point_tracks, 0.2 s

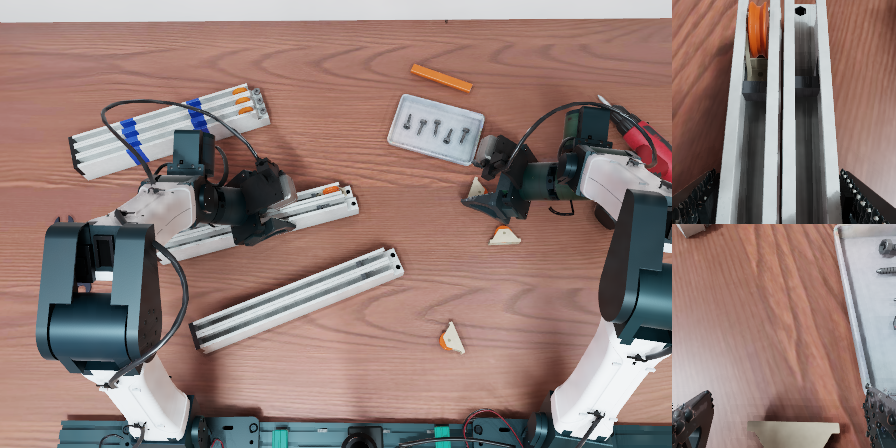R 227 -67 926, -73 -3 68, 34 -89 32, 71. L -86 -21 928, 71 6 70, 26 91 -34, 48. Camera 900, -4 -34 -94
0: (546.5, 181.6, 0.844)
1: (467.2, 207.3, 0.911)
2: (481.6, 159.4, 0.940)
10: (221.7, 205.6, 0.844)
11: (288.7, 230.4, 0.916)
12: (279.4, 193.1, 0.939)

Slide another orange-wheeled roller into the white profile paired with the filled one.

0: (550.7, 185.6, 0.842)
1: (471.3, 210.7, 0.911)
2: (486.9, 163.0, 0.941)
10: (221.7, 205.6, 0.844)
11: (288.6, 230.0, 0.916)
12: (279.5, 193.5, 0.939)
